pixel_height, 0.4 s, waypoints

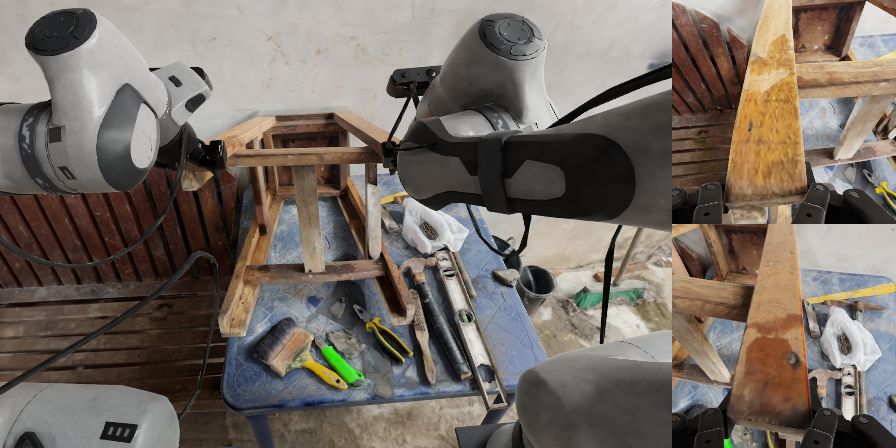R 128 469 586, -13 86 49, 98 3 22, 57. L -244 459 563, 6 88 47, 100 -4 -6, 54. Camera 922, -1 73 68, 100 1 0

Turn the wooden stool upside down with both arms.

R413115551506499505461 L189119559508499498460
